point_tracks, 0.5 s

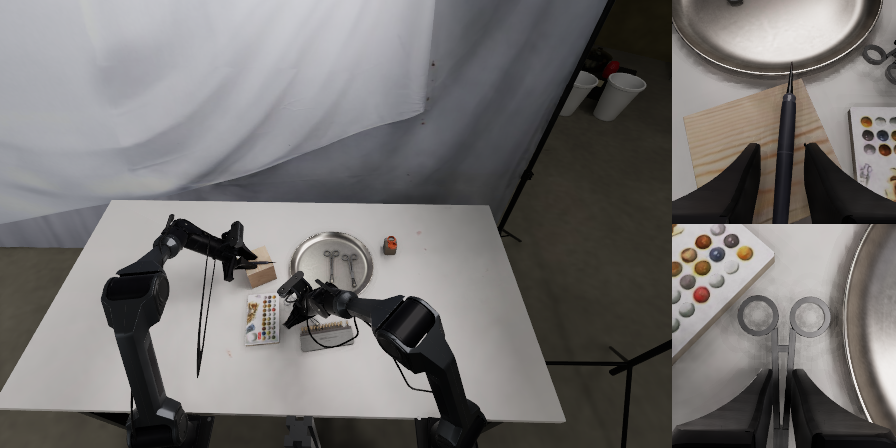R -99 237 997, -35 30 89, 68 -57 46, 11. L -246 110 1023, 67 39 63, 10 80 -59, 25. Camera 956, 0 -63 -78
0: (313.5, 303.1, 0.890)
1: (297.4, 310.9, 0.990)
2: (305.3, 303.5, 1.004)
10: (215.4, 247.5, 0.947)
11: (251.6, 268.2, 1.009)
12: (252.3, 255.1, 1.036)

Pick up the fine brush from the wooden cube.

0: (313.4, 303.0, 0.890)
1: (298.8, 309.5, 0.992)
2: (303.9, 304.8, 1.001)
10: (215.2, 247.4, 0.946)
11: (251.7, 264.5, 1.016)
12: (252.0, 258.6, 1.028)
